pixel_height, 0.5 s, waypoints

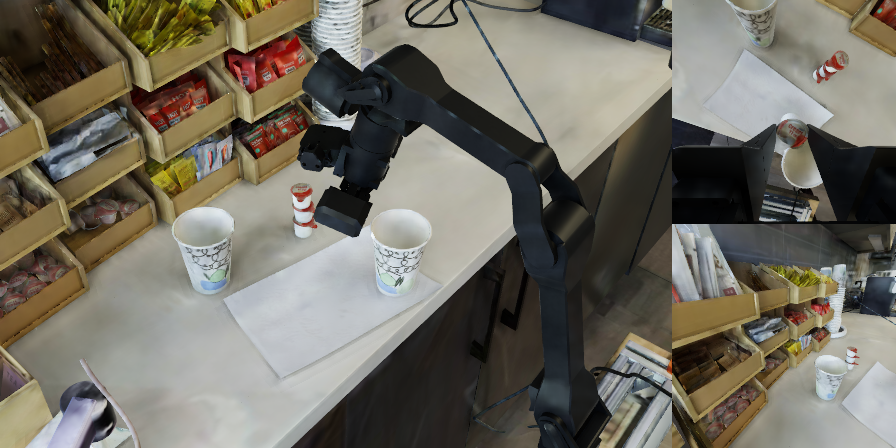R 17 705 824, -21 96 17, 34 -9 94, 34. Camera 868, 0 66 75, 100 0 0

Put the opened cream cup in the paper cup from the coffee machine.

R403202164503502494499
